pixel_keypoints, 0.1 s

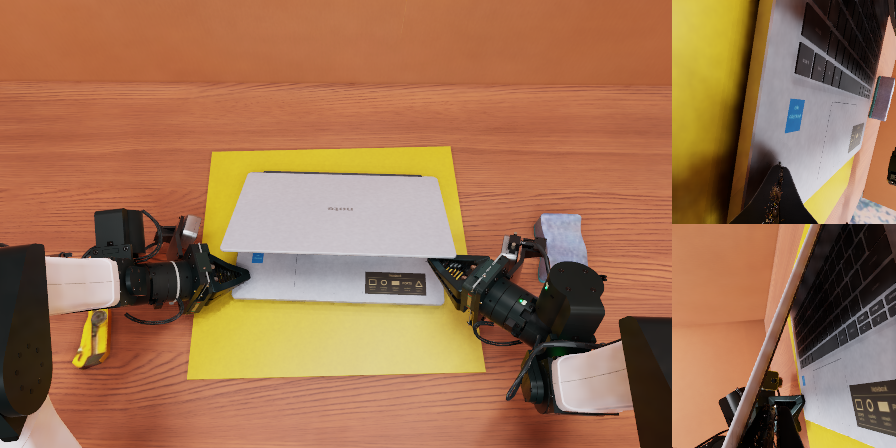R 141 52 709, -72 -48 51, 15 60 78, 0. L -145 79 783, 81 -3 58, 47 -55 -68, 0. Camera 753, -1 -47 -88

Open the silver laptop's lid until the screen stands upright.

R687587477609508480609521480 L333603517410592526404602523
